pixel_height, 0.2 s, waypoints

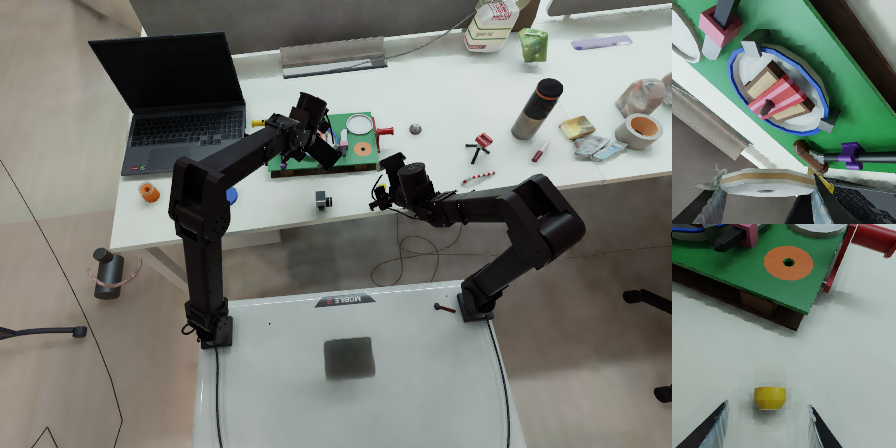R 125 839 549, -33 64 69, 89 -2 45, 48. L -87 762 662, 1 76 65, -66 49 -56, 53. Camera 886, -1 89 46, 100 2 0

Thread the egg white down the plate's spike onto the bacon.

R387187046500500500501 L310133124496517513460
